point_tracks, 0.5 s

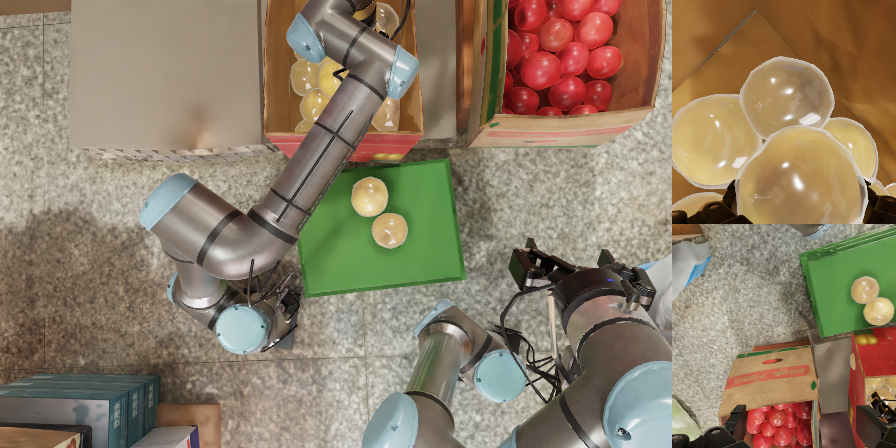R 294 34 667, 16 -39 91, -98 -15 11, 88. L 51 -399 1133, 8 7 99, 76 64 -11, 85. Camera 1205, -9 -7 -99
0: (591.7, 299.0, 0.558)
1: (608.3, 257.3, 0.661)
2: (522.2, 243.9, 0.673)
10: (357.0, 15.5, 1.013)
11: (377.9, 56.0, 1.127)
12: (341.2, 26.8, 1.138)

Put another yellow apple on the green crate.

10: (356.2, 6.6, 0.977)
11: (370.7, 43.6, 1.092)
12: (347.0, 24.8, 1.100)
